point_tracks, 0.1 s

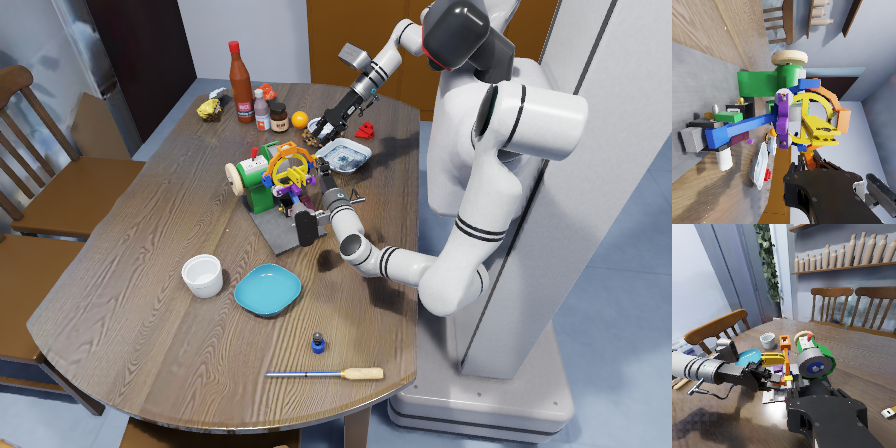R -37 -224 1070, -68 72 14, -44 -55 70, 46. L -40 -140 1036, -27 -62 74, -7 -76 -65, 22. Camera 807, -1 -70 -71
0: (353.7, 99.4, 1.053)
1: (327.0, 141.1, 1.047)
2: (316.1, 130.5, 1.094)
10: (332.5, 194.6, 0.947)
11: (319.0, 159.8, 1.023)
12: (320.6, 174.1, 1.050)

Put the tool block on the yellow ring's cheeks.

0: (357.0, 92.1, 1.082)
1: (336.0, 136.6, 1.095)
2: (325.5, 125.8, 1.141)
10: (333.3, 194.0, 0.948)
11: (320.2, 159.2, 1.023)
12: (321.7, 173.3, 1.050)
